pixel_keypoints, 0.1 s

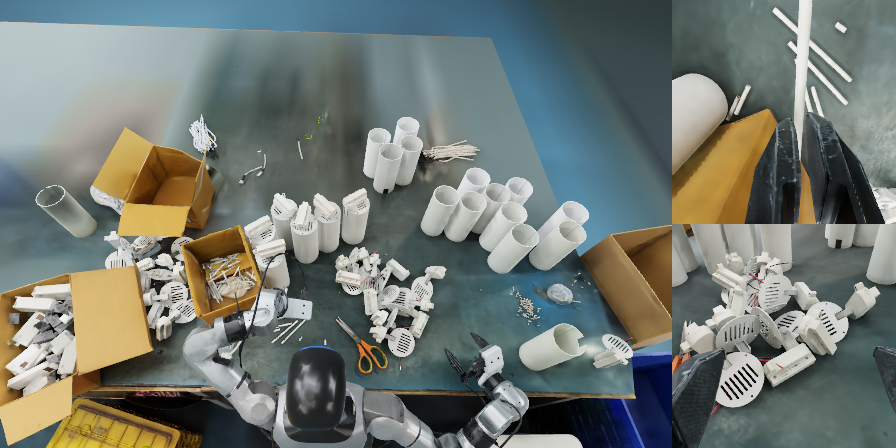R 325 311 931, -45 -57 69, 89 -33 31, 82. L -147 252 1000, 7 40 91, -7 91 -40, 4. Camera 1123, 3 -54 -84

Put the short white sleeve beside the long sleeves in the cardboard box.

R658737500 L426622479438635485437627482
